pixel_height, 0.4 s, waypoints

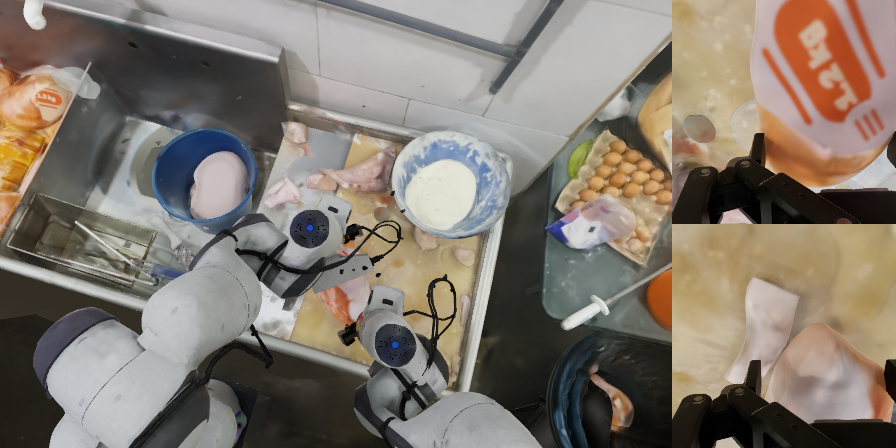R 69 1170 134, -8 97 24, -87 6 -50, 87. L -6 1150 308, 12 98 18, -93 18 -32, 88. Camera 1518, 0 95 30, 100 0 0

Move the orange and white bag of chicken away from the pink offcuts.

R370322409499501500501 L330241427499499501501
